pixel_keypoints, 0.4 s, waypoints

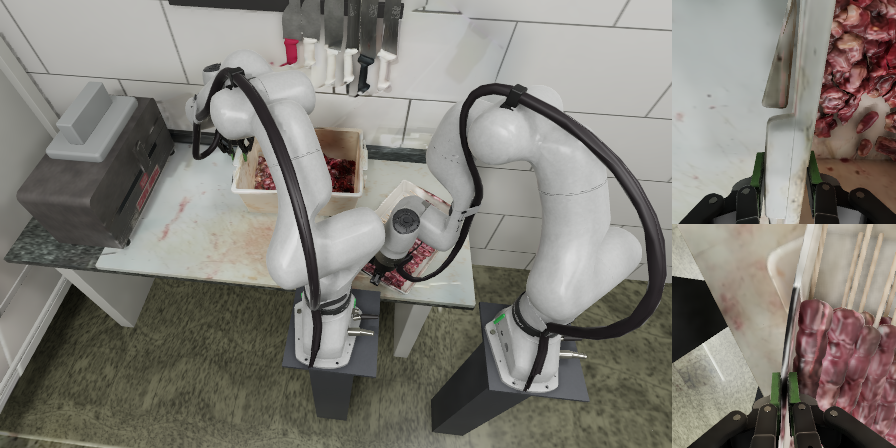R 130 170 1276, -13 52 84, 45 -72 52, 9. L -346 -239 1436, 3 65 76, 100 -5 0, 36. Camera 1189, 1 -58 -81

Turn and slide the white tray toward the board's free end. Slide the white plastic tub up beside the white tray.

R565556493555586495556578491 L387376489397415490392417490
